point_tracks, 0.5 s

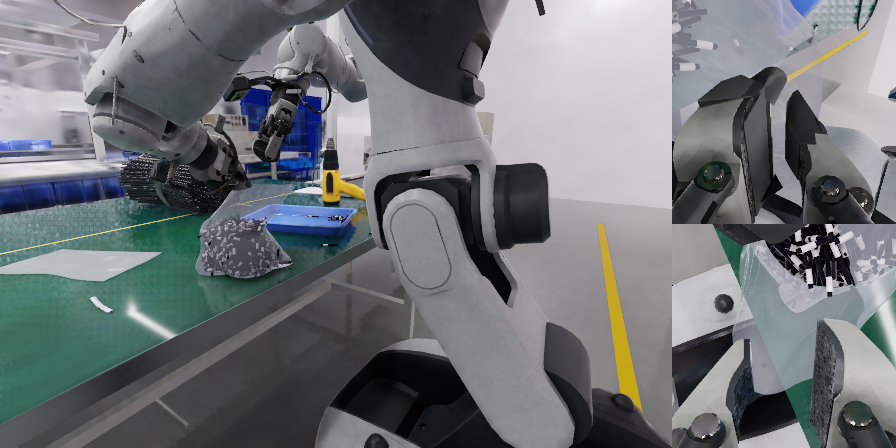R -140 -137 685, -27 95 -15, -53 -2 85, 26. L -185 -85 655, 27 27 92, 17 -96 23, 0. Camera 273, 0 -96 -26
0: (284.3, 103.2, 0.703)
1: (271.3, 154.6, 0.666)
2: (263.3, 158.0, 0.705)
10: (200.8, 151.4, 0.545)
11: (241.7, 175.6, 0.658)
12: (239.3, 185.2, 0.653)

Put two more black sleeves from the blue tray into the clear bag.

0: (290.8, 105.0, 0.733)
1: (282.8, 155.2, 0.697)
2: (272.5, 158.3, 0.733)
